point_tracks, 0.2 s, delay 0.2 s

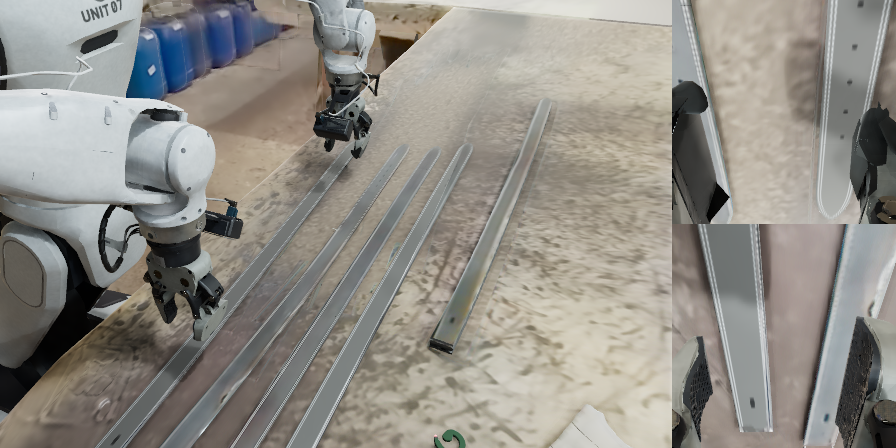R -191 130 752, 0 84 55, 93 21 -32, 57. L 19 -156 1195, 1 83 55, -93 -19 30, 56. Camera 606, 0 -84 -55
0: (176.7, 248.6, 0.687)
1: (166.2, 315.4, 0.764)
2: (215.7, 330.7, 0.740)
10: (345.2, 94.1, 1.129)
11: (328.4, 146.5, 1.207)
12: (362.5, 151.9, 1.183)

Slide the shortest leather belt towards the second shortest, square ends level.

0: (167.9, 241.2, 0.695)
1: (158.1, 308.1, 0.772)
2: (207.3, 322.9, 0.748)
10: (333.8, 91.9, 1.134)
11: (317.4, 144.2, 1.211)
12: (351.6, 149.6, 1.189)
